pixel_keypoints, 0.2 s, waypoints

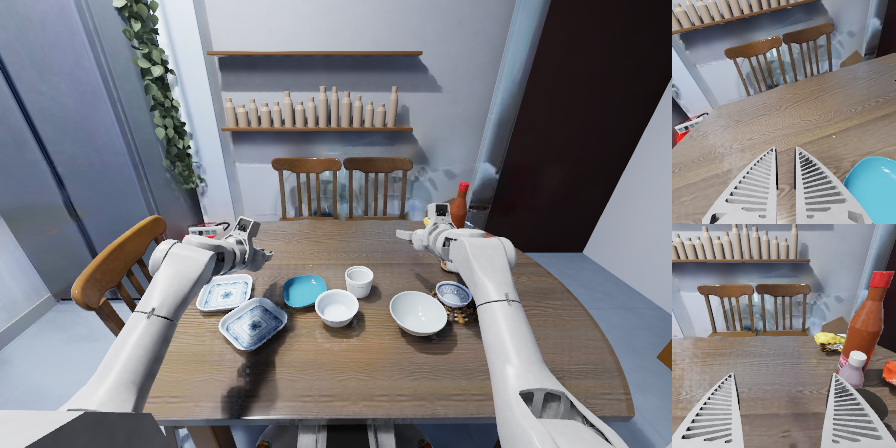R 265 30 876, 1 -6 100, 100 2 -1, 119. L -219 90 847, 13 8 99, 95 28 -14, 23. Base. Camera 592, 0 -88 -47

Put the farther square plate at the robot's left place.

R594520500 L405552480430555481420549481 B500500500
